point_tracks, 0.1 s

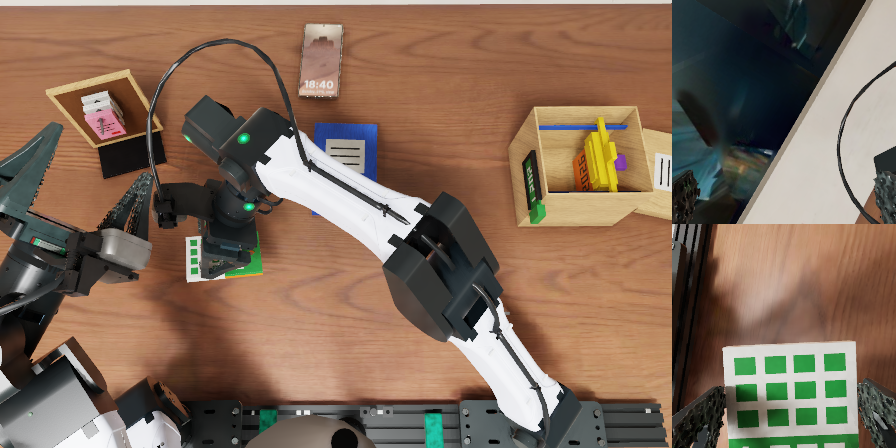R -183 40 796, -49 62 61, -19 -76 62, 73. L -209 -54 496, 44 -89 13, 51 37 78, 90. Camera 883, 0 -34 -94
0: (239.5, 197.6, 0.723)
1: (208.7, 279.3, 0.767)
2: (205.8, 227.2, 0.825)
10: (30.7, 285.5, 0.481)
11: (148.2, 189.3, 0.539)
12: (42.8, 132.7, 0.454)

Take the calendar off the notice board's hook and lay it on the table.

0: (235.8, 215.7, 0.758)
1: (219.0, 279.0, 0.830)
2: (210.6, 249.7, 0.856)
10: (32.0, 285.7, 0.482)
11: (149.7, 190.0, 0.540)
12: (44.8, 133.2, 0.454)
